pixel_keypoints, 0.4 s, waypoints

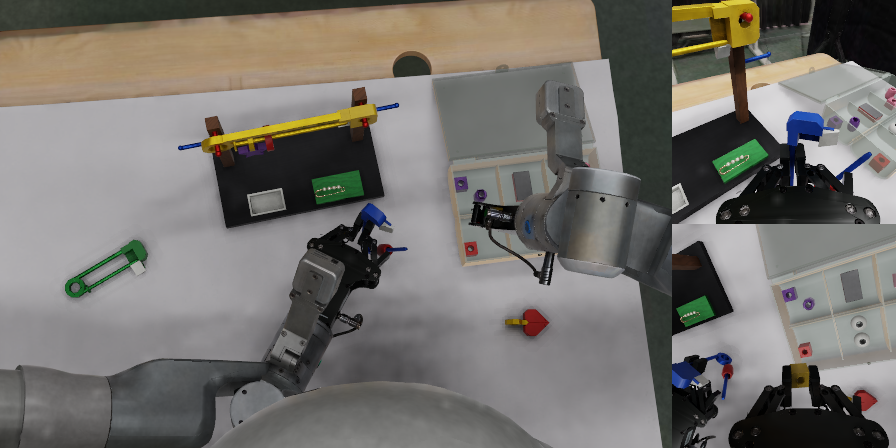R 176 -4 1067, -19 -1 98, 96 19 18, 15. L 33 1 1107, 44 -80 40, 89 42 -15, 5. Camera 1190, 0 -19 -98

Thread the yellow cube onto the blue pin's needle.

R667517490609499488625508488 L487621504540495501525485501
